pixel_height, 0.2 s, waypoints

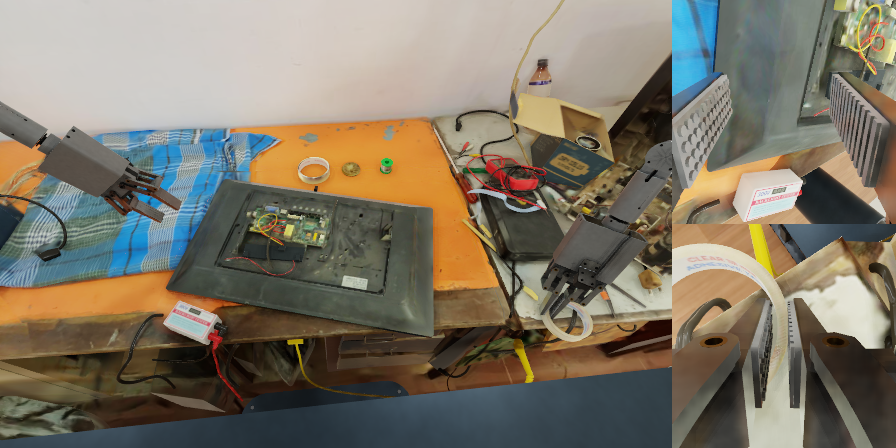R 436 615 255, -21 91 -37, -88 -1 48, 8. L -344 505 419, 59 81 0, 80 -59 5, 51. Base. Head -6 53. Camera 634, 1 80 60, 100 -1 0

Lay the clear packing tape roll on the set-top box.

R553307031500500500496 L166210129500500500502 E500499
